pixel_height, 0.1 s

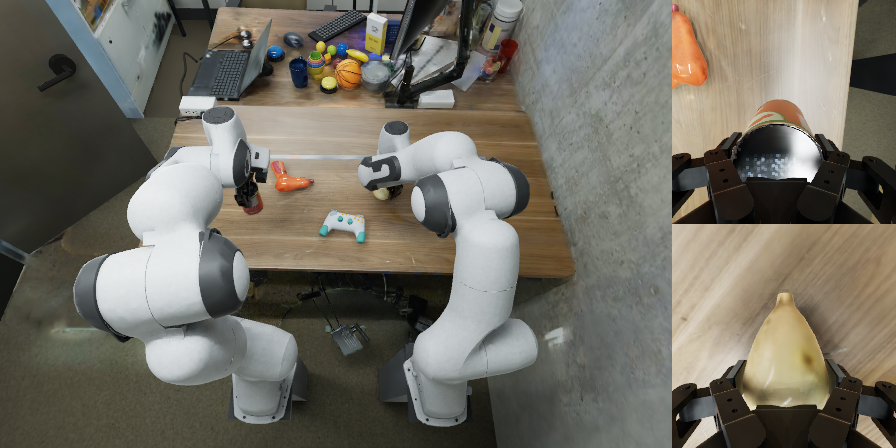R 179 1124 723, 1 100 0, 67 -1 -74, 66. L -255 929 582, 0 100 0, -3 0 -100, 63. Camera 1156, 0 89 46, 100 -1 0

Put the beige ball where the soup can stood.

R383188032500501501460 L249194228500500500460
